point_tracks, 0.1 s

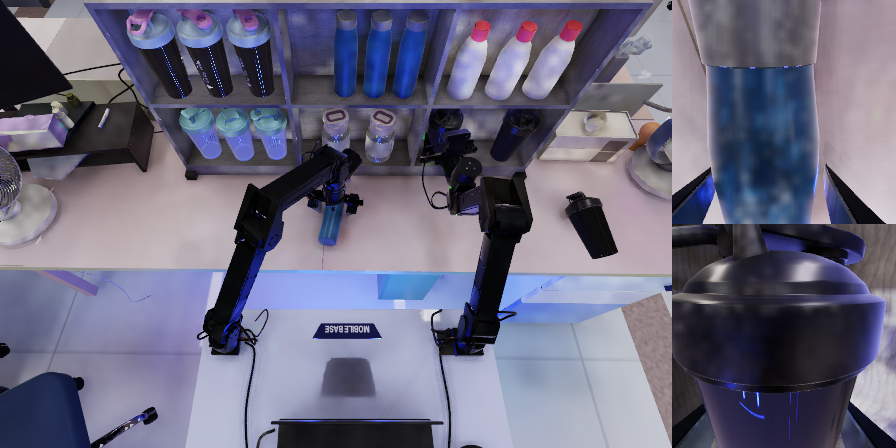R 314 -270 1065, -19 -90 39, 98 -18 8, 79. L -7 -35 1068, 0 47 89, 98 16 -8, 73. Camera 952, -1 -47 -88
0: (453.2, 167.9, 1.018)
1: (424.6, 137.0, 1.061)
2: (456.1, 131.8, 1.068)
10: (333.5, 190.5, 0.962)
11: (348.9, 214.7, 1.064)
12: (318.6, 209.9, 1.072)

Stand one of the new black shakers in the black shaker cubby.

0: (453.1, 167.8, 1.018)
1: (430.3, 136.0, 1.062)
2: (450.3, 132.7, 1.067)
10: (333.7, 190.1, 0.961)
11: (348.4, 214.3, 1.064)
12: (319.2, 209.4, 1.071)
